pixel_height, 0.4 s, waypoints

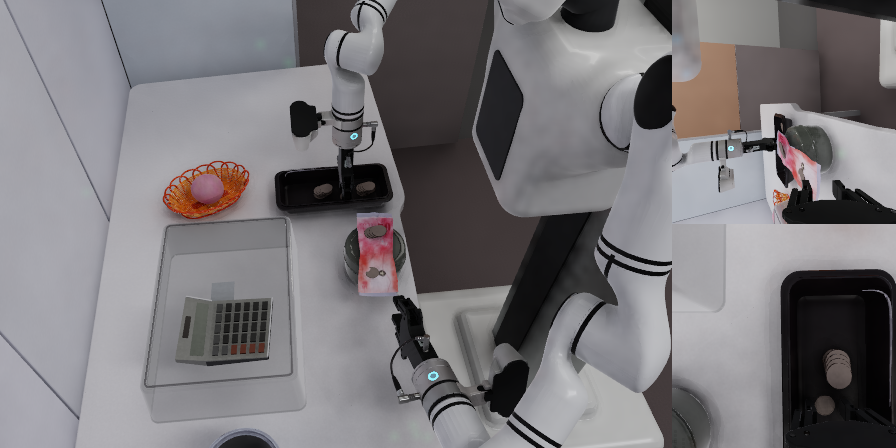R 19 833 802, 0 100 0, -12 0 99, 32. L 100 756 466, -21 33 92, -1 94 -34, 30. Camera 855, 0 76 65, 100 0 0

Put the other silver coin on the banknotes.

R345194016500500500498 L399311099500500500499
